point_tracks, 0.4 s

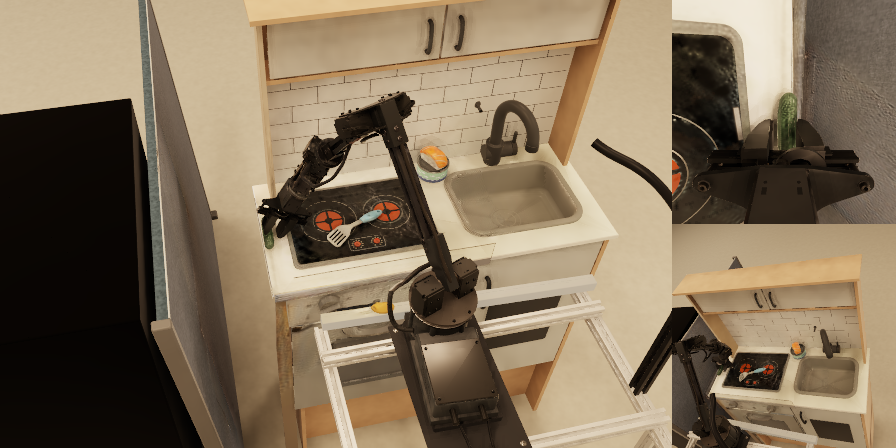R -114 6 1306, -50 67 54, -84 -23 -49, 24. Camera 980, 0 -69 -73
0: (305.4, 181.4, 1.241)
1: (284.7, 229.8, 1.317)
2: (263.7, 224.4, 1.295)

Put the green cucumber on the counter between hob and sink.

0: (303.2, 184.9, 1.245)
1: (282.4, 232.3, 1.322)
2: (262.0, 227.3, 1.301)
